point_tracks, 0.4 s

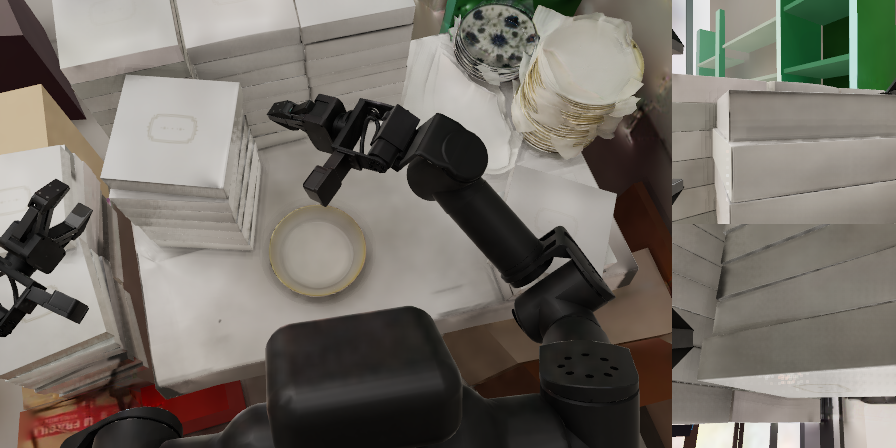R -94 -184 944, -83 -29 47, -30 -49 -82, 0. L -411 -43 897, 49 -81 32, 0 37 93, 80. Camera 1103, 0 -37 -93
0: (339.7, 128.0, 0.887)
1: (281.3, 116.8, 0.952)
2: (276.8, 108.9, 0.936)
10: (23.4, 260.1, 0.858)
11: (87.0, 209.0, 0.943)
12: (59.9, 182.7, 0.851)

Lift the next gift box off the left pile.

0: (318.6, 124.2, 0.894)
1: (262.1, 114.0, 0.960)
2: (257.1, 106.1, 0.943)
10: (23.5, 260.0, 0.859)
11: (87.1, 208.9, 0.943)
12: (60.0, 182.7, 0.851)
